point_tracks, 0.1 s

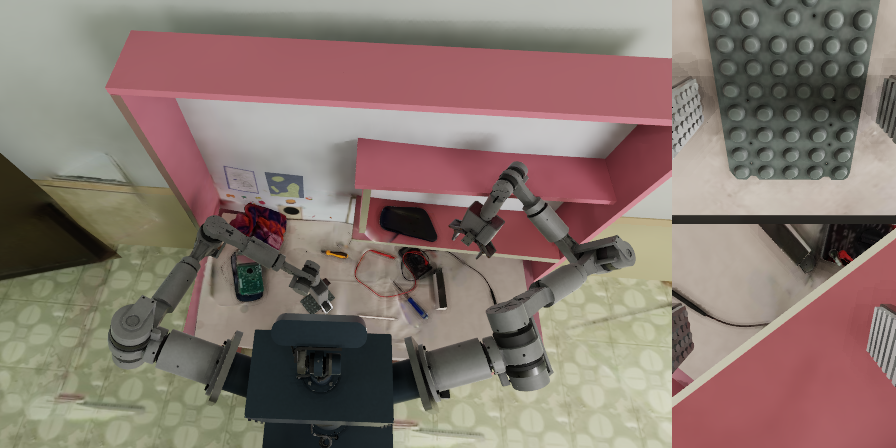R 406 72 1294, 0 49 87, -70 -62 35, 81. L -69 269 1476, 0 46 89, 63 69 -35, 81. Camera 1438, 0 -47 -89
0: (477.7, 228.9, 1.189)
1: (479.5, 257.7, 1.276)
2: (453.3, 237.0, 1.311)
10: (315.2, 288.9, 1.369)
11: (325.4, 310.4, 1.458)
12: (308.2, 289.0, 1.494)

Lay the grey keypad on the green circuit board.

0: (477.7, 228.8, 1.189)
1: (479.4, 257.6, 1.276)
2: (453.3, 237.0, 1.311)
10: (315.2, 289.2, 1.371)
11: (325.4, 310.6, 1.460)
12: (308.2, 289.2, 1.496)
